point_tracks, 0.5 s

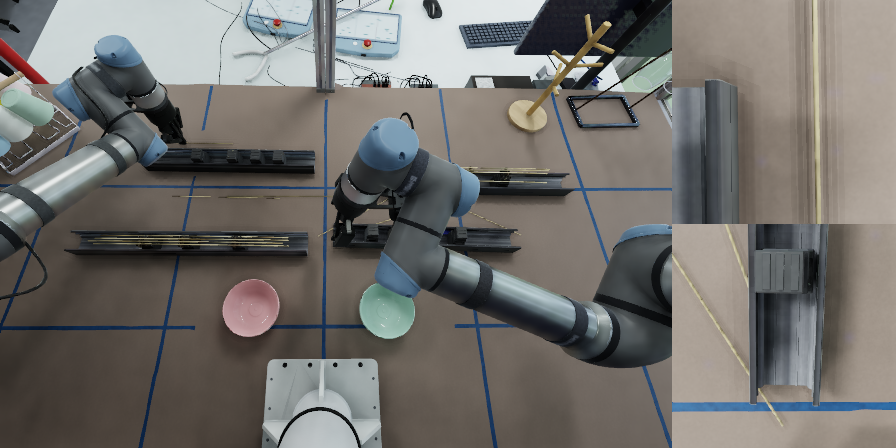R -2 -6 703, -27 36 90, 0 93 -37, 88. L -480 -259 934, -3 37 93, 0 -93 37, 2. Camera 808, 2 -37 -93
0: (351.0, 199.6, 0.596)
1: (335.2, 200.9, 0.723)
2: (335.1, 243.5, 0.683)
10: (161.8, 113.6, 0.822)
11: (182.2, 138.0, 0.938)
12: (180.9, 143.8, 0.930)

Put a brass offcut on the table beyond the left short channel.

0: (350.9, 199.6, 0.596)
1: (335.1, 201.1, 0.723)
2: (335.0, 243.5, 0.683)
10: (163.9, 115.6, 0.828)
11: (183.9, 139.8, 0.943)
12: (182.7, 145.2, 0.936)
